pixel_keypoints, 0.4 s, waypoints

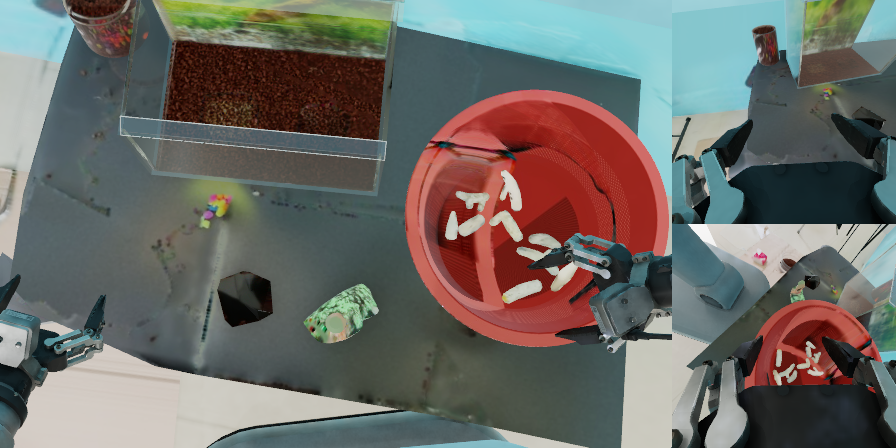R 234 85 1032, -63 18 76, -41 -90 -13, 83. L -325 73 1108, 18 -65 74, 98 22 -4, 100. Camera 1226, 0 -18 -98

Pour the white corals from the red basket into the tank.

R872615502799692504765564502
